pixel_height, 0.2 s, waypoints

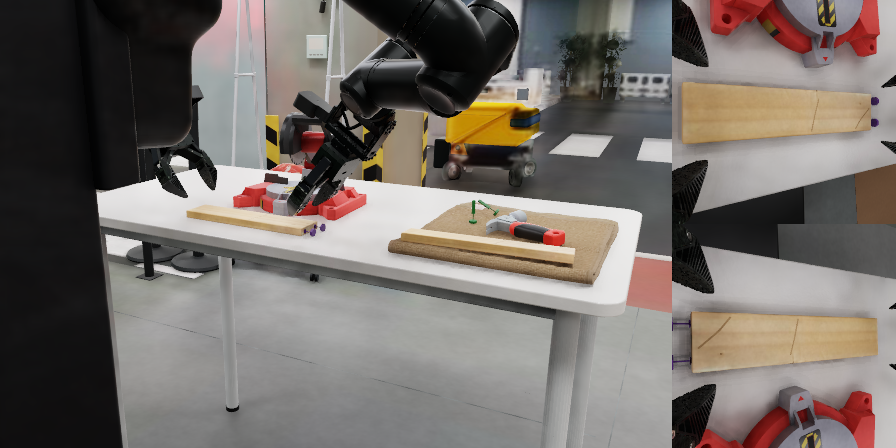R -68 315 1170, -50 82 27, 49 1 87, 83. L -285 313 1293, 50 82 -29, -49 -1 -87, 84. Camera 349, 0 27 96, 100 0 0

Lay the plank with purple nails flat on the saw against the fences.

R302214035501500499501 L202200035500500500501
